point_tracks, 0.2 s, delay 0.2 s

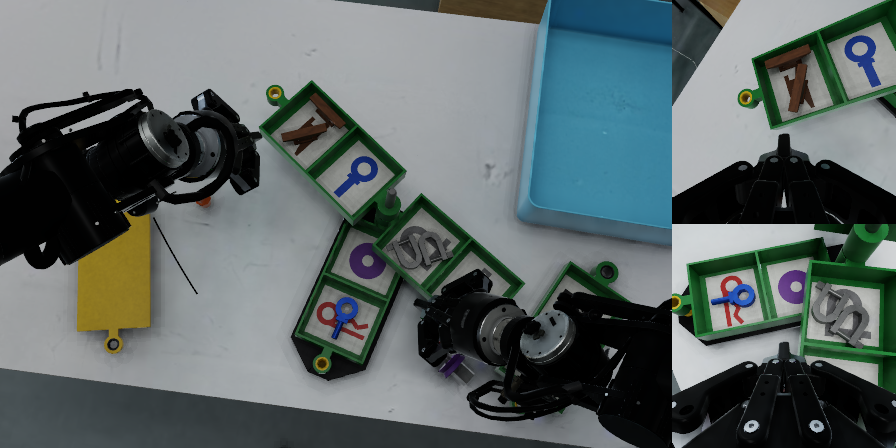R 112 106 956, -41 -7 91, 59 -78 21, 0. L -105 -106 938, 30 -16 94, 44 90 1, 0. Camera 1019, 0 -25 -97
0: (479.6, 325.1, 0.847)
1: (420.0, 313.8, 0.954)
2: (428.9, 301.1, 0.959)
10: (206.7, 144.7, 0.826)
11: (254.9, 145.7, 0.939)
12: (247.7, 131.3, 0.938)

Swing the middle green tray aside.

0: (505.0, 313.2, 0.851)
1: (443.0, 302.9, 0.958)
2: (451.8, 290.3, 0.962)
10: (206.6, 144.3, 0.826)
11: (254.8, 145.6, 0.939)
12: (247.6, 131.2, 0.938)
